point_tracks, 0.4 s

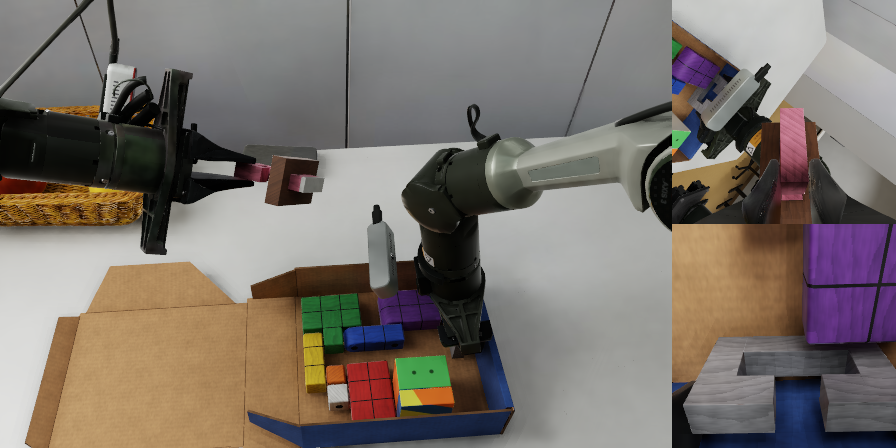R 145 111 728, 20 64 74, -6 -75 66, 80. L -93 -52 586, 83 8 55, 19 -97 -14, 14. Camera 652, 0 -66 -75
0: (451.1, 256.7, 0.639)
1: (466.1, 354.8, 0.694)
2: (449.7, 283.1, 0.761)
10: (108.8, 150.9, 0.519)
11: (241.4, 152.2, 0.583)
12: (235.5, 187.0, 0.588)

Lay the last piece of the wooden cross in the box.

0: (454.3, 236.4, 0.614)
1: (469.4, 340.3, 0.669)
2: (452.1, 266.7, 0.736)
10: (108.8, 150.9, 0.519)
11: (240.2, 159.3, 0.584)
12: (236.7, 179.8, 0.587)
